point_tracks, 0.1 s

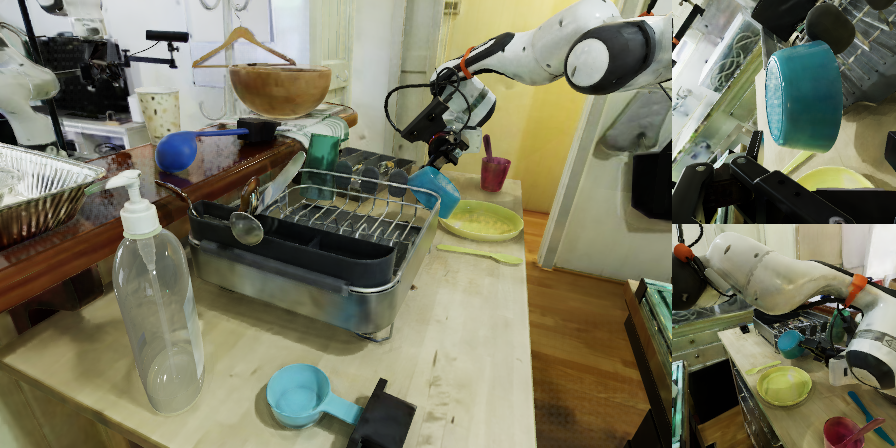R 226 -109 834, -32 60 -73, -55 51 66, 84. Camera 378, 2 -89 -45
0: (443.0, 151.2, 0.922)
1: (454.9, 161.0, 0.800)
2: (420.7, 188.9, 0.869)

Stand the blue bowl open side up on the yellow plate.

0: (443.6, 150.0, 0.922)
1: (455.0, 158.3, 0.799)
2: (422.0, 187.6, 0.867)
